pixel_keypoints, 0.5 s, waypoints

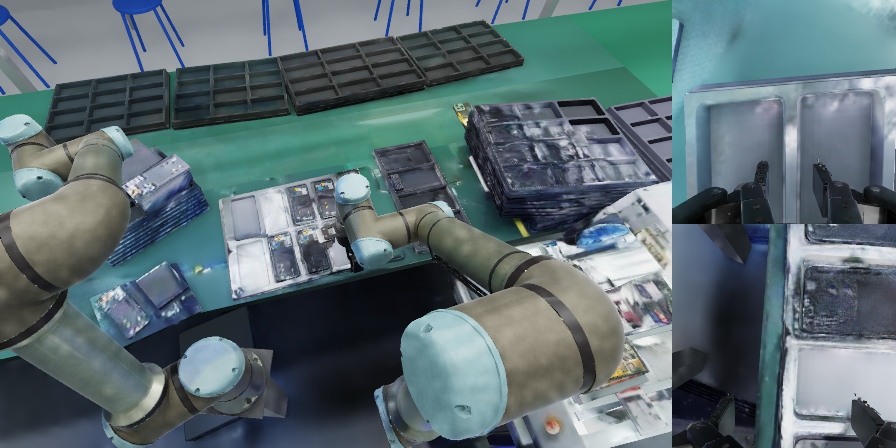R 37 93 1004, 0 53 85, -31 -80 50, 87. L -674 -34 1001, -1 53 85, -66 -64 39, 36. Camera 976, 0 -53 -85

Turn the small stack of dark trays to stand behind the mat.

R514517500520574498507523502 L246451522267481518274496522
